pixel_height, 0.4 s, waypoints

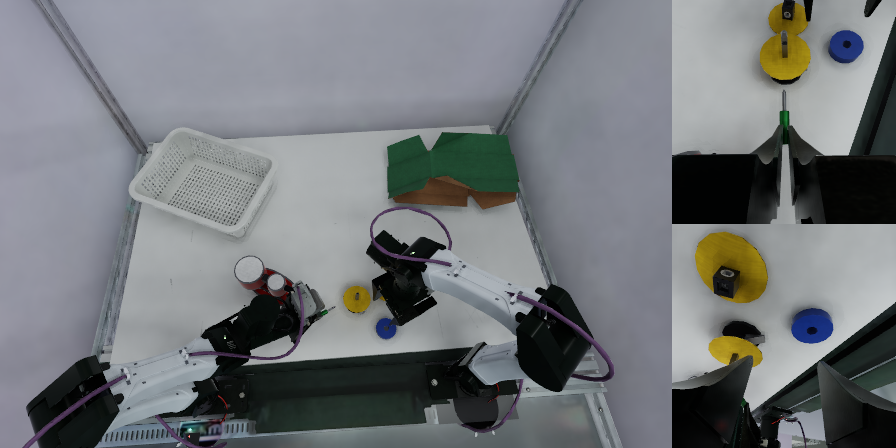R 122 888 255, 1 100 -1, 49 -2 -87, 68. L -40 880 240, 80 42 43, 48 0 -88, 9. Camera 959, 0 88 48, 100 0 0

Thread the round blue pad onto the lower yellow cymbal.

R392317060509495488503 L319314078500500500491
